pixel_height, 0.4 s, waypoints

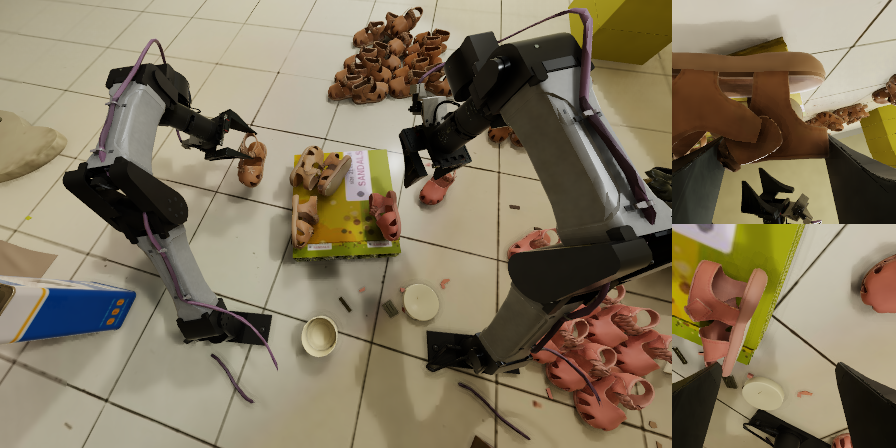R 182 424 269, -28 95 13, 90 22 37, 85. L -269 466 415, 50 85 16, 12 -25 96, 71. Camera 612, -4 94 34, 100 4 0

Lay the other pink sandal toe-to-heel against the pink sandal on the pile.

R443170204482567522501 L262156186539571511493
